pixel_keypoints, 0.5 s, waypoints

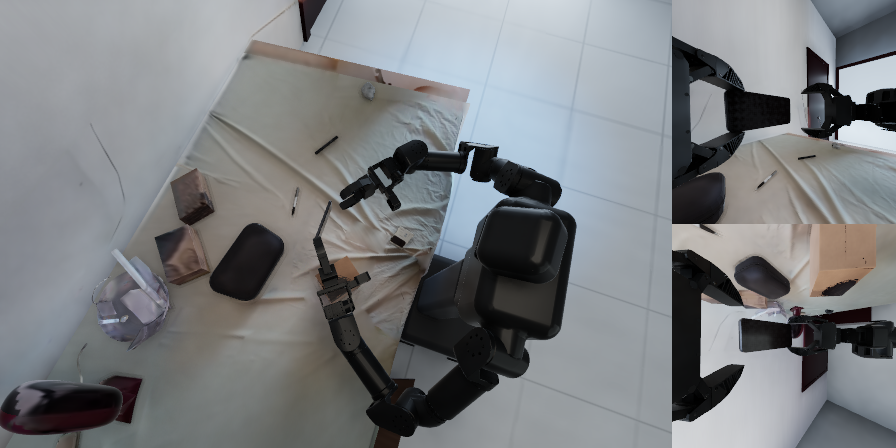R 5 -68 1178, -84 51 -16, 0 -30 -96, 94. L -63 55 1139, -32 -90 29, 0 30 95, 69. Camera 1449, 0 -29 -96

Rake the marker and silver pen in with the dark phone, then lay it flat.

R524449497495483493494466501 L492575499482528483480521517
